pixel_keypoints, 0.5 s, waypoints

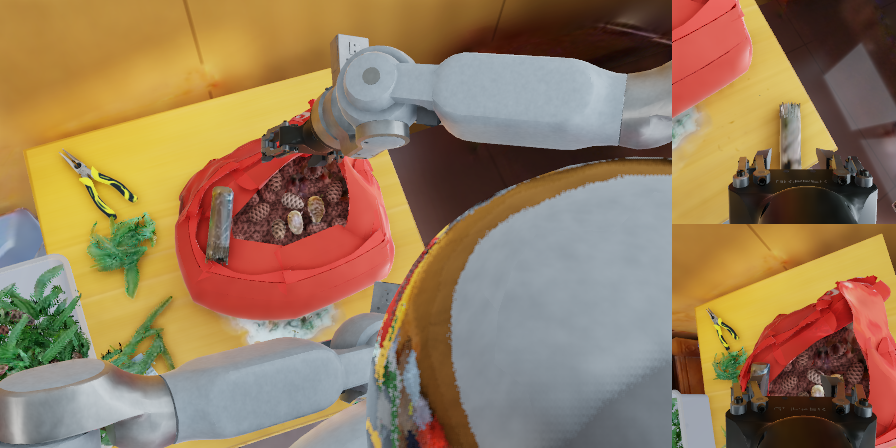R -68 -89 1147, -38 18 90, 92 6 38, 65. L 114 187 1228, 25 12 96, 96 11 -27, 55. Camera 1289, 0 -37 -93

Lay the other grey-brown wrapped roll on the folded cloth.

R506346500439379496499388501 L561690500599692501552682500
